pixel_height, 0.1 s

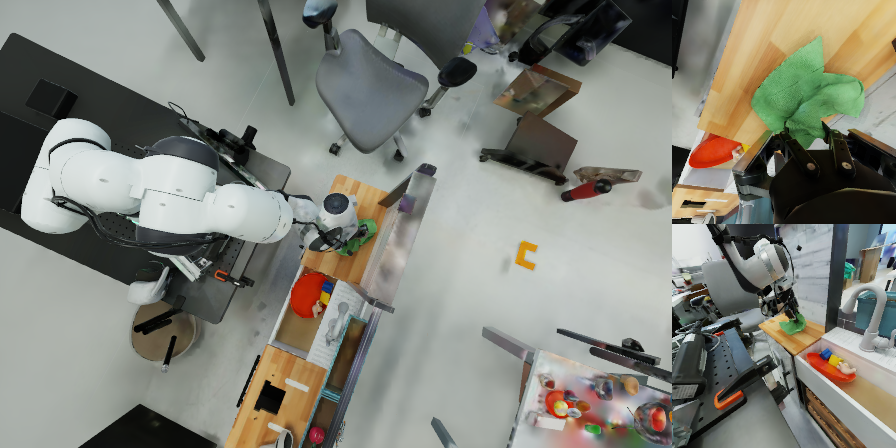R 57 1095 83, 17 96 -22, 95 -11 28, 51. Camera 1151, 0 99 13, 100 0 0

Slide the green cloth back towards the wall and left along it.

R357242054501478499460
